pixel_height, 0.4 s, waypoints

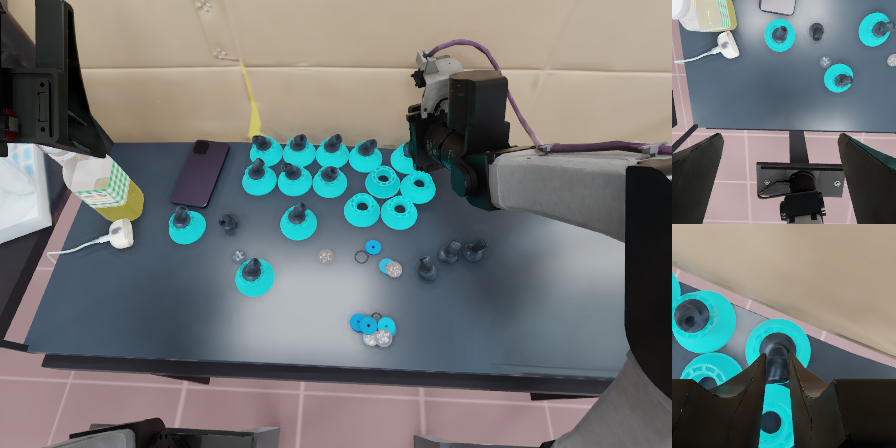R 126 519 410, -25 56 79, 95 1 30, 16. L -261 255 213, 1 88 48, 100 0 -3, 87. Camera 578, -2 89 45, 100 2 0

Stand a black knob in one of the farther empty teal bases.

R416149053497501499494 L044140323
